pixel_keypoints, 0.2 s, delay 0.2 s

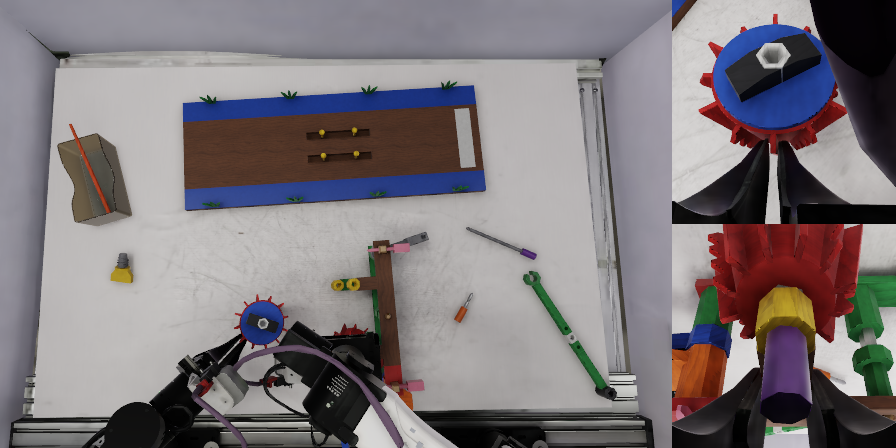R 58 214 703, 8 12 99, -8 -99 13, 22. L -150 183 655, 64 -57 52, 64 77 5, 3. Camera 841, 1 -13 -99

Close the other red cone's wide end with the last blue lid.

R533711509533699509532680506 L340766500408682500401670500
